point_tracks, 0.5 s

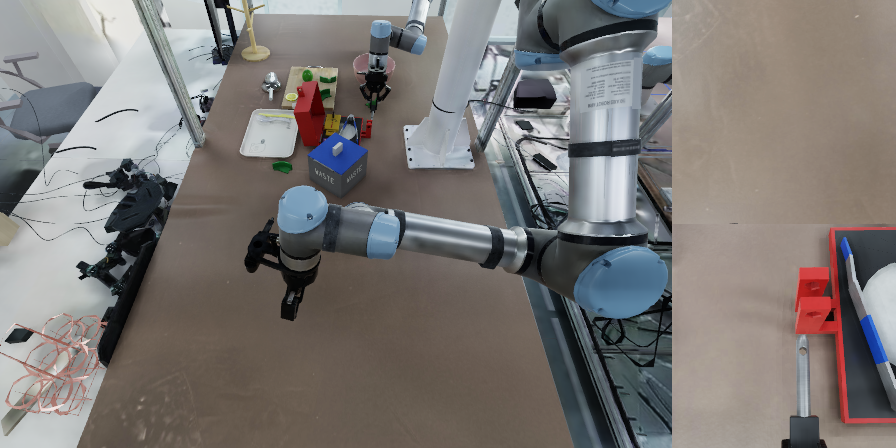R 163 -512 1529, -3 77 63, -99 -10 8, 20. L -85 165 781, -11 62 78, 24 -74 62, 87. Camera 1005, 0 -58 -81
0: (376.2, 77.8, 1.453)
1: (378.0, 106.8, 1.527)
2: (368.8, 106.1, 1.530)
10: (299.4, 270.2, 0.688)
11: (305.0, 277.8, 0.815)
12: (290.1, 320.0, 0.748)

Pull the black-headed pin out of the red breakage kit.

0: (382.9, 82.2, 1.467)
1: (382.1, 110.5, 1.542)
2: (377.5, 110.2, 1.544)
